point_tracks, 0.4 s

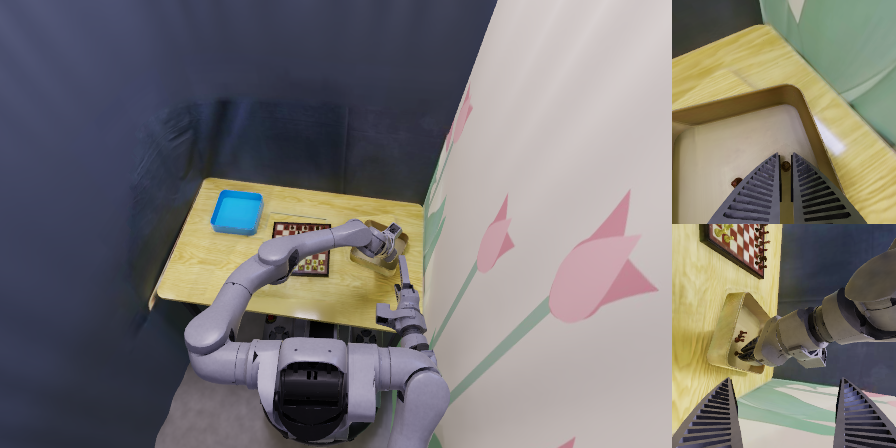R 209 160 1242, 0 -60 80, 1 -80 -60, 119. L 217 110 1494, 31 16 94, 75 57 -35, 12. Camera 1333, 3 -55 -83
0: (405.0, 300.3, 1.146)
1: (397.2, 287.4, 1.284)
2: (402.1, 256.8, 1.201)
10: (385.2, 248.8, 1.381)
11: (394.2, 254.3, 1.488)
12: (387.7, 249.5, 1.499)

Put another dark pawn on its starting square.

10: (385.1, 249.7, 1.386)
11: (393.0, 254.4, 1.494)
12: (388.7, 251.2, 1.502)
